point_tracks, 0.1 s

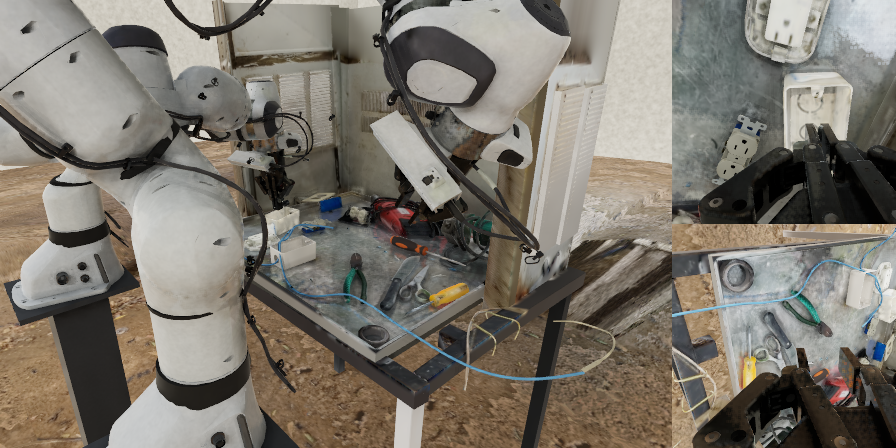R 115 -23 717, -26 53 81, -53 -77 34, 32. L -168 -54 1312, 6 89 45, -83 -21 52, 8. Camera 520, 0 -93 -37
0: (443.8, 159.7, 0.620)
1: (419.4, 221.9, 0.708)
2: (399.9, 196.6, 0.725)
10: (272.3, 165.4, 1.258)
11: (273.7, 204.1, 1.320)
12: (281.3, 206.0, 1.305)

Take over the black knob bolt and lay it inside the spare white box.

0: (445.0, 158.3, 0.614)
1: (421.7, 221.8, 0.701)
2: (401.6, 196.5, 0.719)
10: (272.6, 167.5, 1.263)
11: (275.0, 206.2, 1.323)
12: (280.3, 207.6, 1.313)
